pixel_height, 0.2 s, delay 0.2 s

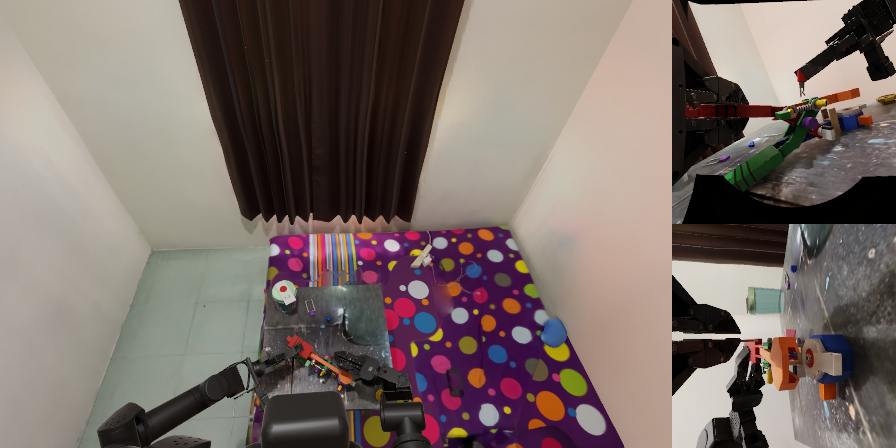R 29 1212 416, -83 30 47, -50 -1 -87, 8. L -105 1236 459, 84 16 52, -30 94 18, 16. Camera 1335, 2 76 65, 100 -2 0

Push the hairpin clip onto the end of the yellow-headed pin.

R336360115498499496492 L299348100500500500484
